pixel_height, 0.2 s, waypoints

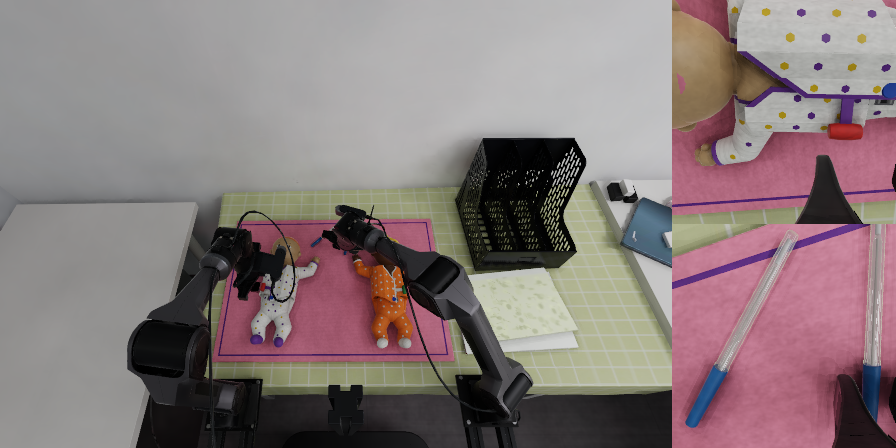R 11 910 497, -2 96 28, 96 10 -27, 24. L -225 828 350, -1 100 2, -11 1 -99, 37. Camera 934, -2 85 53, 100 2 0

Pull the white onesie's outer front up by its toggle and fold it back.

R347244033500500500499 L257281106500500500501
